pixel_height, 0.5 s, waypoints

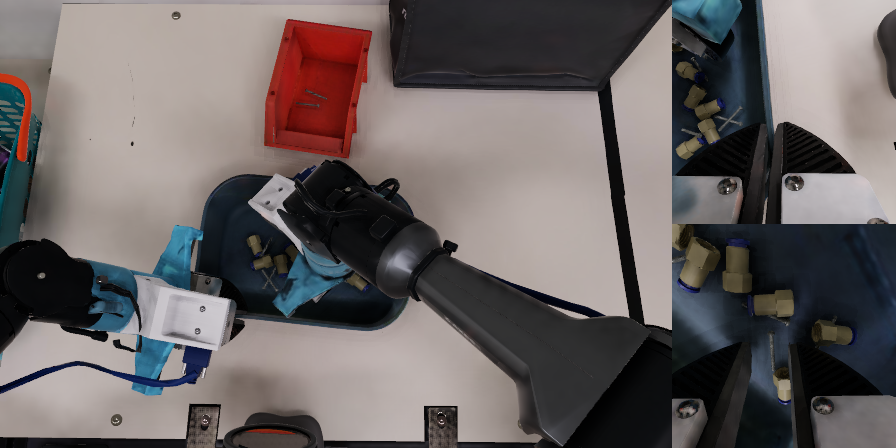R -2 667 133, 2 100 -1, 66 0 75, 24. L -118 625 74, 53 85 -1, -23 13 -96, 4. Camera 691, 0 96 28, 100 0 0

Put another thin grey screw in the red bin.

R335273009500499499491 L232315066500500500496
